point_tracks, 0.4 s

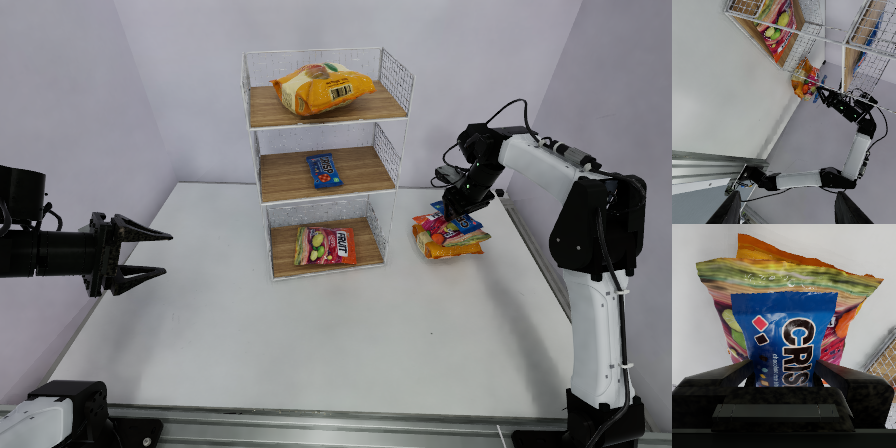R 304 -24 841, -10 56 82, -90 30 -31, 47. L -270 46 510, 70 7 71, 27 -95 -18, 54. Camera 668, 1 -75 -66
0: (476.9, 183.5, 0.742)
1: (465.8, 210.8, 0.851)
2: (445.1, 218.5, 0.830)
10: (59.9, 253.6, 0.425)
11: (164.9, 231.3, 0.504)
12: (156.4, 276.0, 0.517)

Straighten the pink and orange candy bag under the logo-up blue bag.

0: (475.6, 189.8, 0.757)
1: (462.6, 215.6, 0.866)
2: (444.5, 223.0, 0.845)
10: (59.9, 253.7, 0.425)
11: (165.0, 231.1, 0.504)
12: (156.4, 276.3, 0.517)
